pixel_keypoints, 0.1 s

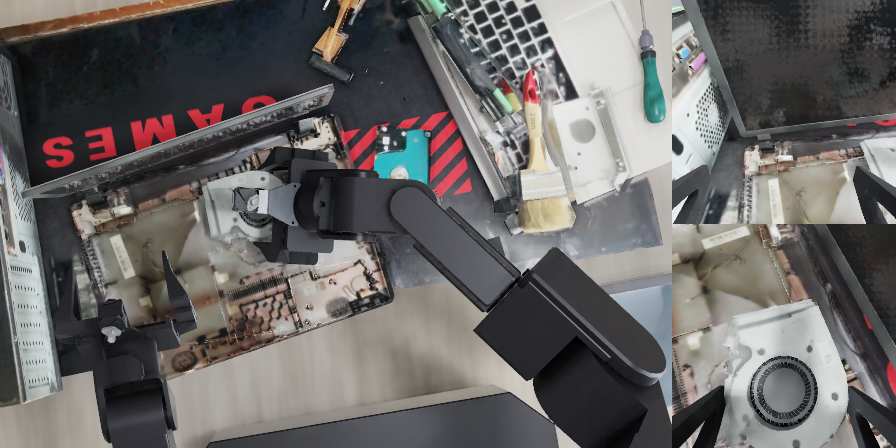R -82 -20 1465, -63 -1 78, 5 -100 3, 83. L -238 52 1387, -19 -89 41, 98 -19 4, 99. Camera 1505, 0 -7 -100

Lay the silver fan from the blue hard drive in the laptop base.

R481481508418523508421444507 L299723500336556500234585500
